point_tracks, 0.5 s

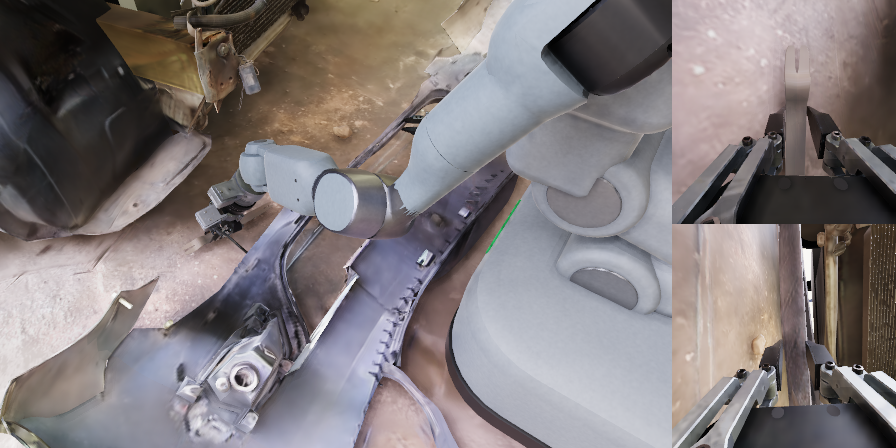R 178 -257 1287, -96 -8 27, -13 -72 -68, 23. L -300 29 1178, -54 49 69, -57 -81 13, 22. Camera 954, 0 -64 -76
0: (451.6, 126.3, 1.255)
1: (404.7, 132.0, 1.302)
2: (404.1, 117.8, 1.272)
10: (229.6, 210.5, 1.096)
11: (205.2, 229.1, 1.181)
12: (214.8, 243.5, 1.175)

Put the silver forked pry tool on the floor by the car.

0: (452.9, 126.7, 1.256)
1: (405.9, 128.9, 1.297)
2: (405.6, 122.4, 1.283)
10: (230.4, 213.7, 1.105)
11: (208.6, 235.7, 1.188)
12: (213.1, 242.5, 1.186)
